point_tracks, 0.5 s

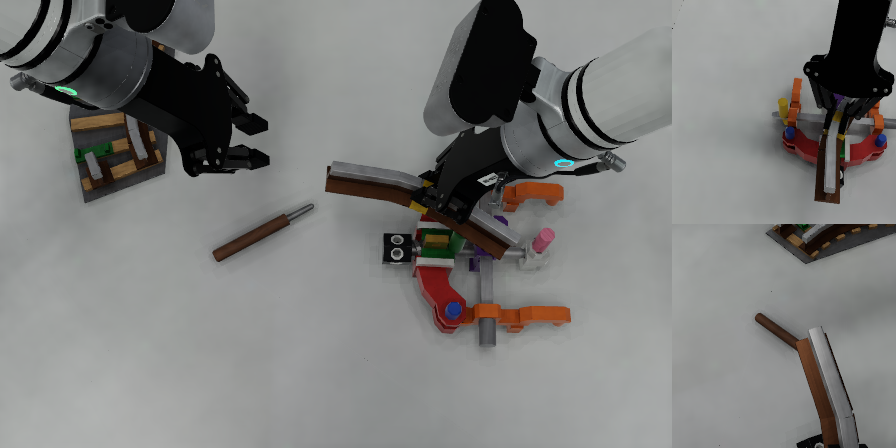R 82 -31 680, -43 22 87, 34 -86 38, 10. L -67 -65 599, 50 24 83, 6 95 -31, 23. Camera 790, 0 -35 -93
0: (514.4, 147.5, 0.575)
1: (423.2, 203.4, 0.674)
2: (433.1, 174.9, 0.685)
10: (141.4, 80.2, 0.499)
11: (251.4, 166.2, 0.593)
12: (249.9, 115.8, 0.606)

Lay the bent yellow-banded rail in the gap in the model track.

0: (481.2, 138.7, 0.579)
1: (392.9, 193.0, 0.677)
2: (397.6, 173.3, 0.685)
10: (141.3, 80.3, 0.499)
11: (251.5, 166.4, 0.593)
12: (249.9, 115.7, 0.606)
